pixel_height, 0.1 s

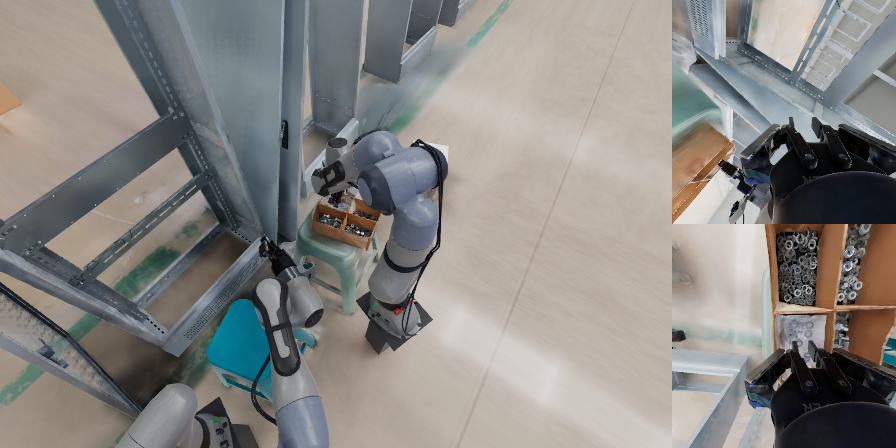R 4 1114 830, 0 100 -2, -39 -2 -92, 25. L -236 959 545, -52 20 83, -54 -84 -13, 38. Camera 1208, 0 84 54, 100 0 0

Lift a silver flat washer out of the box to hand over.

R336204082502500500499 L268242249500500500501
